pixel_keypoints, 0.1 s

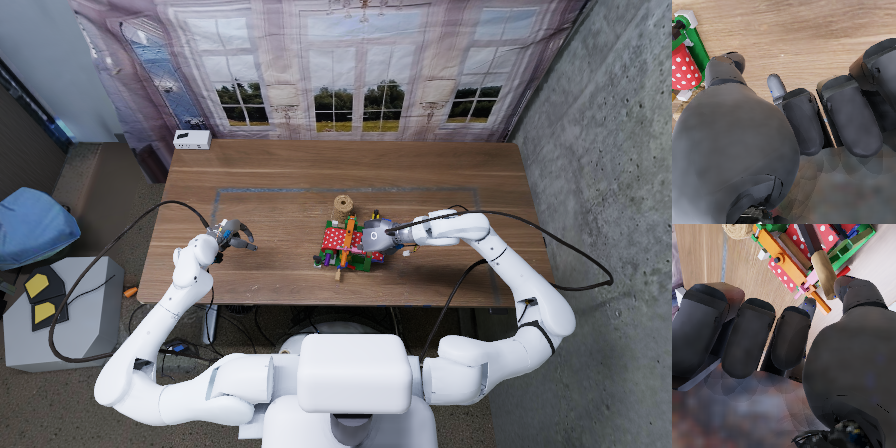R 115 71 1204, 9 9 99, 94 32 -11, 23, tips -64 -144 232, -60 -173 232, -26 -135 139, -12 -143 129, 5 -151 122. L -265 66 1277, 40 59 70, -44 -55 71, 28, tips -69 149 218, -68 186 218, -32 147 125, -13 153 117, 9 153 118. Camera 1335, 1 -48 -88

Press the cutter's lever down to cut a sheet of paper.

R547510510540517508554530503t500499500i500500500r500500500 L396497500416523503420538497t500500500i500500500m500500500
